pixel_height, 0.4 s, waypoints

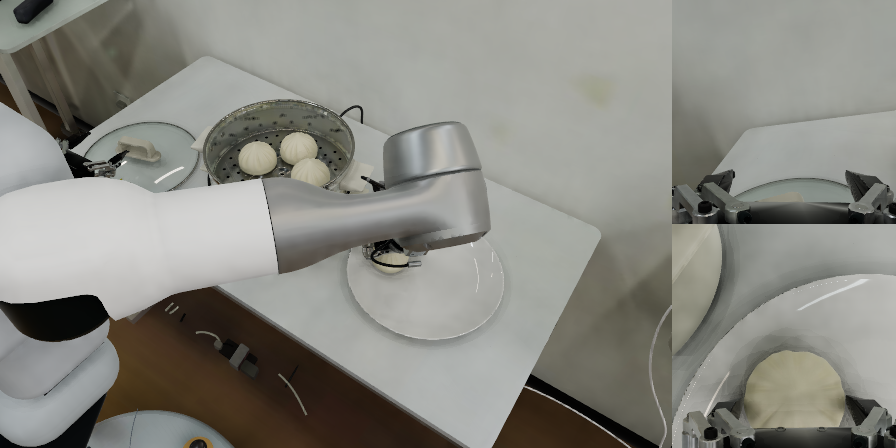R 112 941 722, -6 91 41, 100 3 9, 83. L -483 806 917, 33 22 92, 90 23 -38, 90. Camera 966, 0 76 65, 100 0 0

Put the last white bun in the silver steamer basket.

R390255024500500500478
